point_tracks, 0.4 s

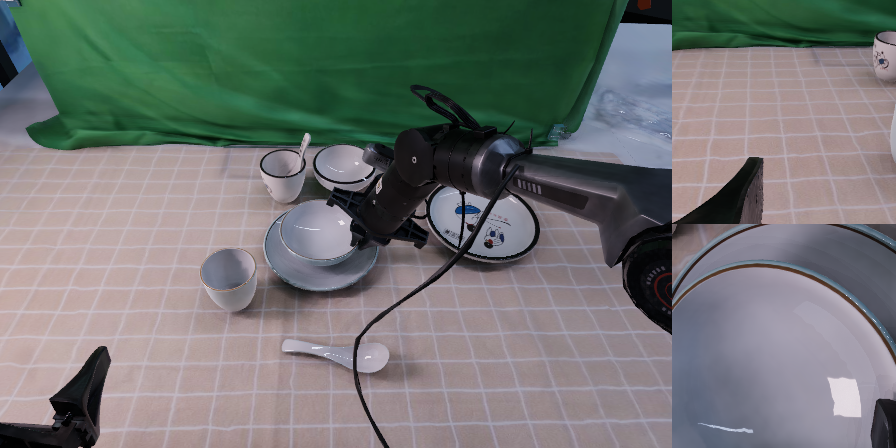R 36 22 623, -29 45 84, 90 43 8, 6. L -265 122 374, 5 -54 84, 100 5 -3, 99. Camera 518, 3 -68 -73
0: (393.5, 198.4, 0.522)
1: (352.7, 235.0, 0.622)
2: (368.3, 242.5, 0.624)
10: (-80.2, 509.9, 0.273)
11: (104.6, 364.3, 0.372)
12: (-24.8, 356.5, 0.376)

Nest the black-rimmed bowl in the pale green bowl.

0: (396.0, 194.5, 0.514)
1: (351.8, 230.7, 0.614)
2: (374.0, 241.3, 0.617)
